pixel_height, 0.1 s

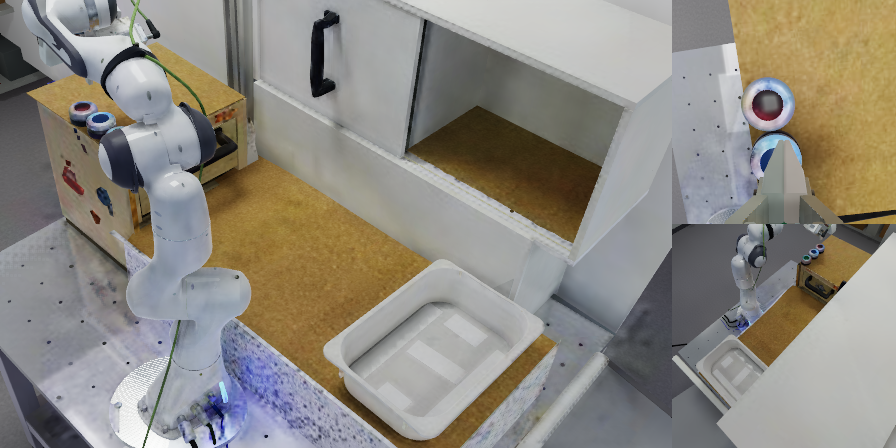R -553 937 1585, -9 98 15, 76 -3 65, 0. Camera 1294, 3 65 76, 100 -5 0

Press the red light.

R088078362497498503500
